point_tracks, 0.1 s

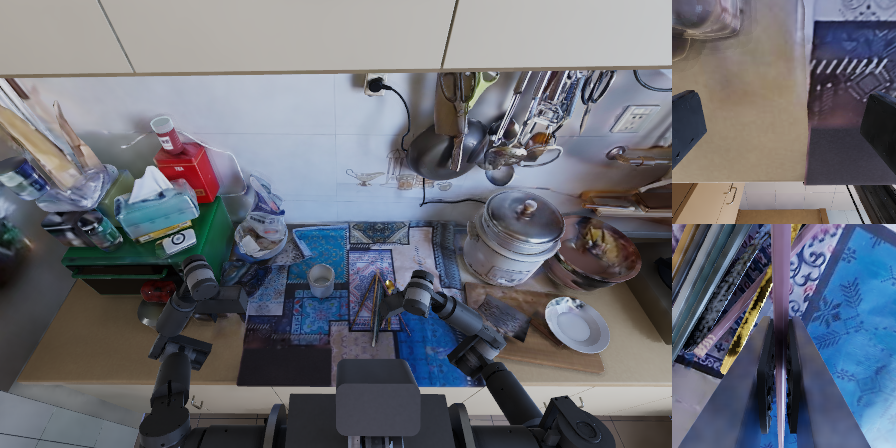R 209 296 1076, -5 52 85, 92 -31 24, 5. L -342 300 1012, 3 66 75, 100 -1 -3, 86. Camera 1062, -2 -64 -77
0: (405.9, 299.8, 0.974)
1: (394.2, 312.1, 1.073)
2: (400.5, 309.4, 1.079)
10: (217.5, 299.7, 0.922)
11: (245.7, 317.7, 1.010)
12: (213.0, 317.7, 1.013)

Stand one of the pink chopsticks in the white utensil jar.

0: (404.8, 296.0, 0.938)
1: (390.2, 303.8, 1.045)
2: (395.3, 301.2, 1.051)
